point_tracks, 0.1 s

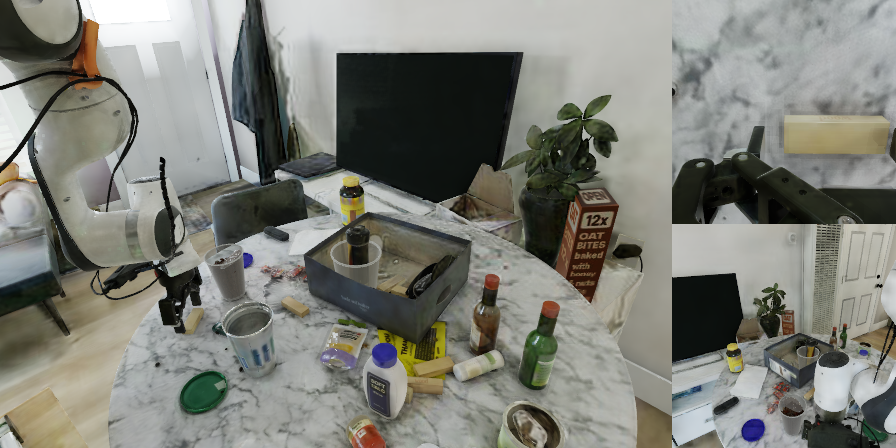R -342 221 856, 5 89 45, 5 -45 89, 89. Camera 590, -7 -88 -47
0: (176.9, 276.3, 0.802)
1: (179.6, 335.6, 0.808)
2: (198.5, 303.6, 0.905)

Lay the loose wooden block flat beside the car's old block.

0: (179.6, 279.4, 0.813)
1: (184.1, 337.6, 0.820)
2: (201.3, 305.2, 0.917)
